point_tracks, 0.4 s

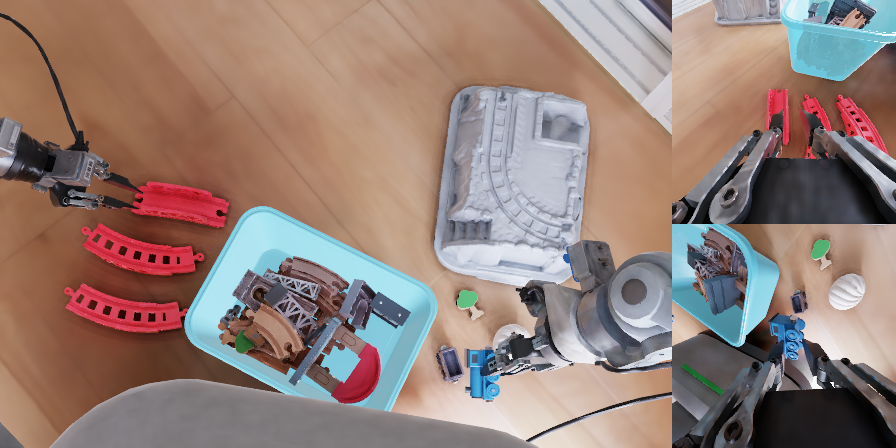R 211 196 1020, -40 42 82, 91 6 41, 27. L -298 -37 1130, 71 29 65, -18 96 -24, 23. Camera 1203, 0 -25 -97
0: (551.0, 345.4, 0.922)
1: (479.8, 371.8, 1.011)
2: (509.0, 371.1, 1.030)
10: (57.0, 171.5, 1.053)
11: (130.1, 212.7, 1.125)
12: (137.1, 185.1, 1.135)

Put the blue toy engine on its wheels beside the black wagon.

0: (573.3, 359.1, 0.944)
1: (514.4, 388.7, 1.038)
2: (526.7, 387.9, 1.045)
10: (57.3, 171.4, 1.053)
11: (130.3, 212.8, 1.125)
12: (137.4, 185.1, 1.135)
